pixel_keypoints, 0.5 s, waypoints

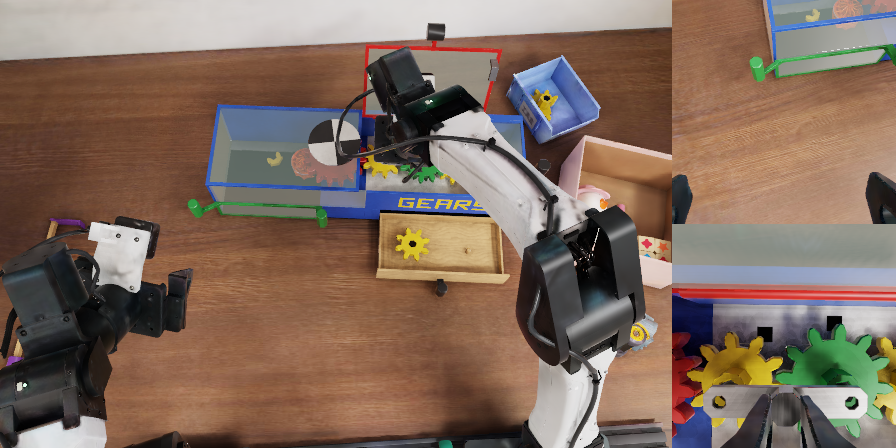R 108 -121 864, 3 -4 100, 100 3 -3, 15. L -228 59 702, 16 -36 92, 98 18 -9, 85. Camera 885, -1 -37 -93

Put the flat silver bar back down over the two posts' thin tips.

R577375513562389511576390511 L269643500362583500280557500
